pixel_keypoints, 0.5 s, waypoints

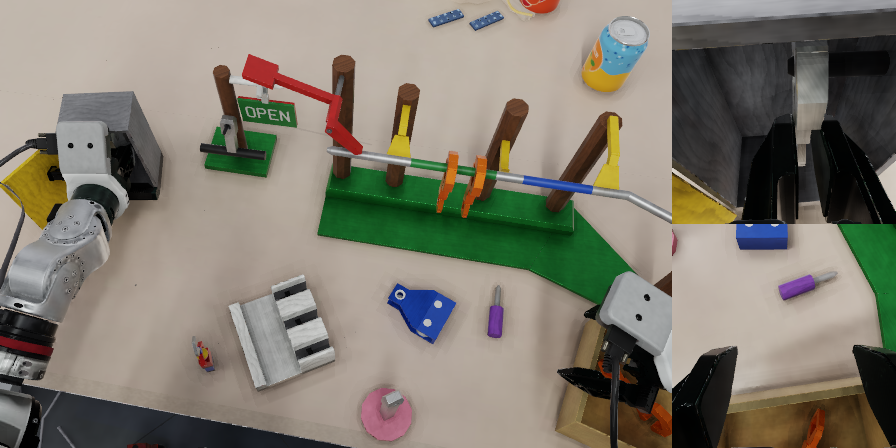R 245 120 587, -54 4 84, 54 -75 38, 66. L -263 -92 721, -1 -66 75, 100 0 1, 9. Camera 662, 0 -46 -89

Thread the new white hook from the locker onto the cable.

R864707500726736499760624502 L266479486282388490266393487
